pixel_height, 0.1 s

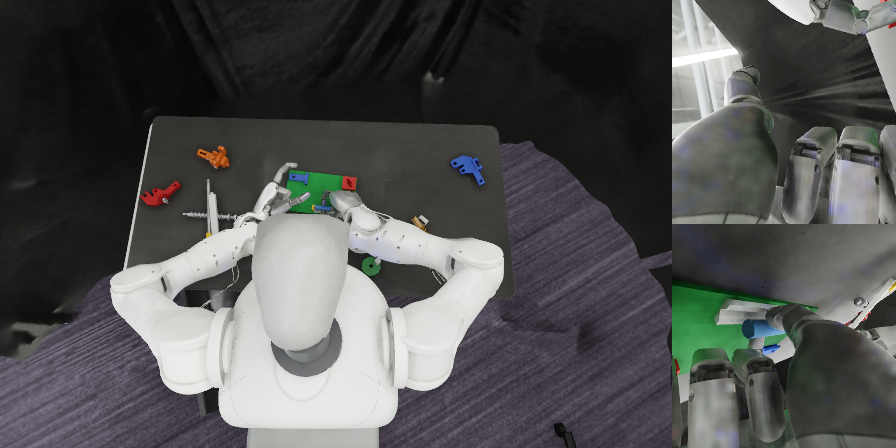R -24 1217 428, -50 86 7, -13 1 -99, 12, tips -34 -89 192, -34 -107 192, -17 -77 100, 3 -78 93, 23 -84 83. L -85 1105 463, 94 2 33, -33 26 91, 96, tips -58 44 200, -61 158 197, -20 75 101, 1 77 96, 18 80 85. Camera 1240, 1 95 30, 100 -1 0

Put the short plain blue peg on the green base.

R322209023500500500488t500500500i500500500 L302185135500500500500t500500500i500500500
